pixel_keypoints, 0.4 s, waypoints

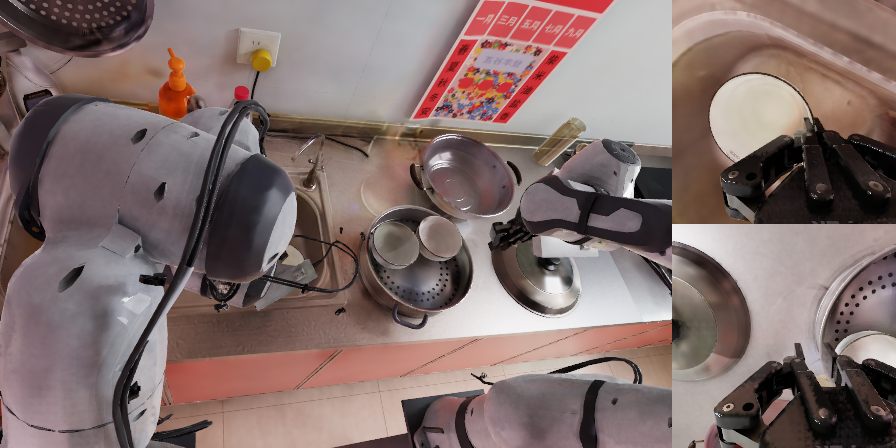R 373 49 975, -27 49 83, -95 1 -31, 26. L -174 120 995, -12 41 91, -82 47 -32, 5. Camera 1051, 27 -49 -83

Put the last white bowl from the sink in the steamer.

R695493500669531499654532501 L436514377434549392441543390
